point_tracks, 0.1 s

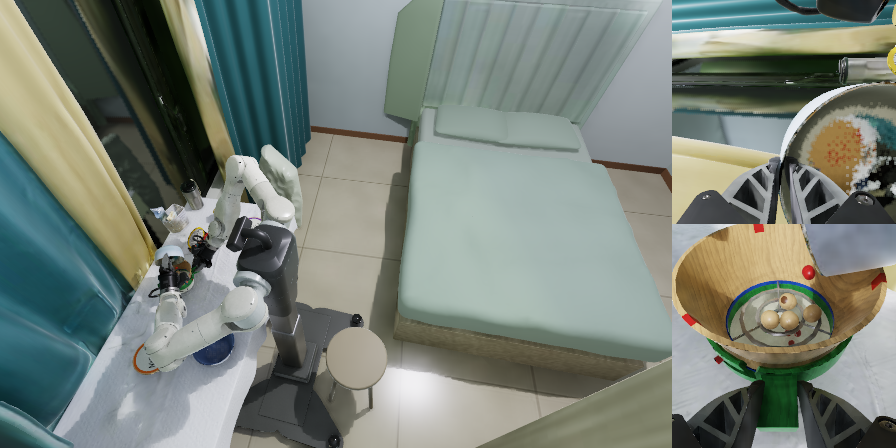R -668 213 1689, -61 74 28, -55 -65 53, 24. L -739 140 1535, -28 -86 43, -5 46 89, 3. Camera 1519, 0 -63 -78
0: (208.8, 250.5, 1.655)
1: (197.5, 272.0, 1.677)
2: (194.4, 265.4, 1.700)
10: (167.7, 281.9, 1.483)
11: (166.5, 257.2, 1.545)
12: (164.6, 255.2, 1.525)

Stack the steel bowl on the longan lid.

0: (208.8, 250.6, 1.655)
1: (196.7, 270.2, 1.683)
2: (195.3, 267.2, 1.694)
10: (168.1, 284.1, 1.487)
11: (166.3, 258.6, 1.542)
12: (164.5, 257.1, 1.524)
